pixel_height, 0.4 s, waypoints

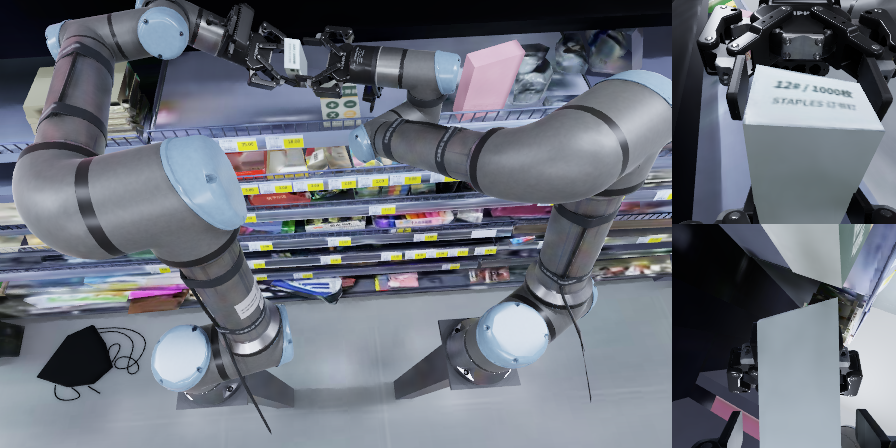R -81 555 683, -96 10 26, -20 40 -89, 78. L -102 605 711, 85 52 4, -19 37 -91, 59. Camera 764, -1 89 46, 100 1 0

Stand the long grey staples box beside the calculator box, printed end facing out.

R297060209500500500434 L295070159500500500459
